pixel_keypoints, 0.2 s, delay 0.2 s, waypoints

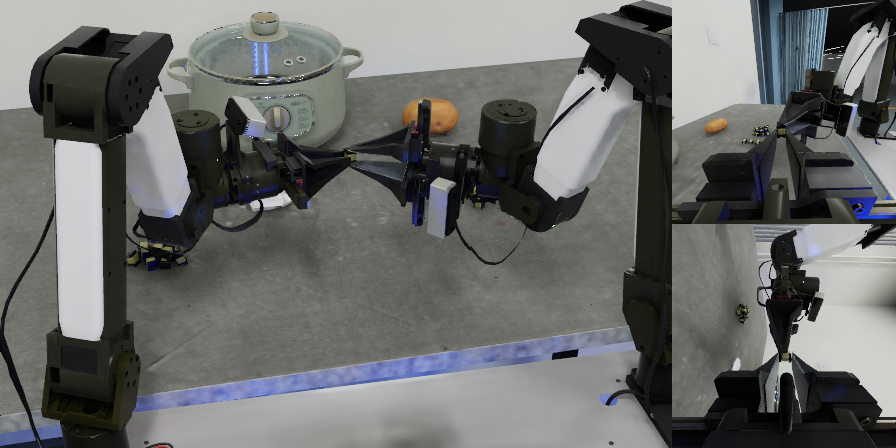R 27 -81 1226, -98 -13 18, 1 -84 -54, 17. L 4 -76 1225, 92 -20 33, 38 50 -78, 12. Camera 748, 0 -85 -53

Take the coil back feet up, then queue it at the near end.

R622416499523410496523389503 L409433500511419495497393504
